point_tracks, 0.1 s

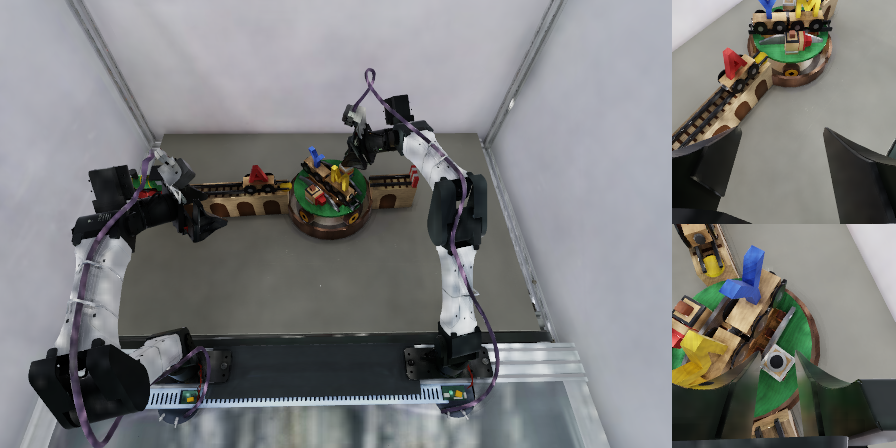R 30 -186 1004, -85 4 53, 28 -81 51, 35. L -273 -36 792, 73 -29 62, 63 65 -43, 84. Camera 902, 2 -54 -84
0: (386.4, 150.9, 0.941)
1: (344.0, 164.3, 0.990)
2: (349.2, 150.2, 1.018)
10: (154.7, 223.2, 0.717)
11: (223.2, 222.7, 0.769)
12: (200.5, 193.0, 0.814)

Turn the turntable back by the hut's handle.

0: (386.4, 151.3, 0.942)
1: (344.4, 163.7, 0.993)
2: (348.8, 151.7, 1.017)
10: (154.7, 223.2, 0.717)
11: (223.3, 222.8, 0.769)
12: (200.5, 192.9, 0.814)
